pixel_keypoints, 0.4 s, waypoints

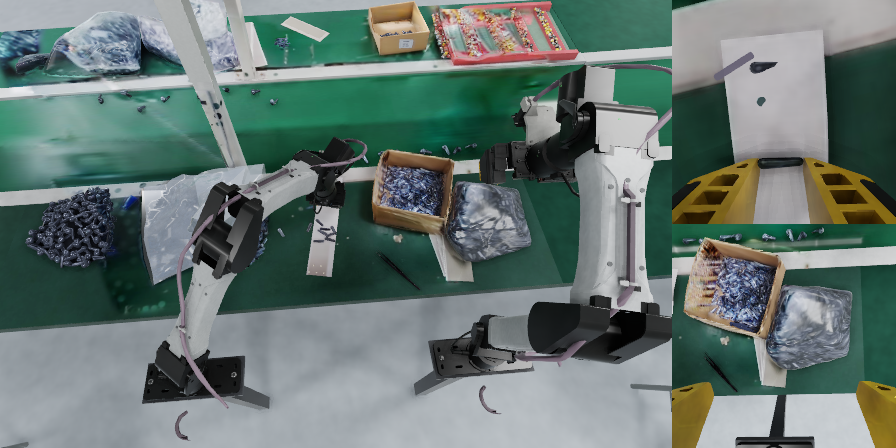R 332 -98 688, -3 6 100, 100 -4 3, 94. L -21 -67 1015, 7 17 98, 99 13 -9, 28. Camera 871, -3 -49 -87

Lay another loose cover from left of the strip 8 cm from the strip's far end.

R718397500648423500709419500 L487445495503464495482460497
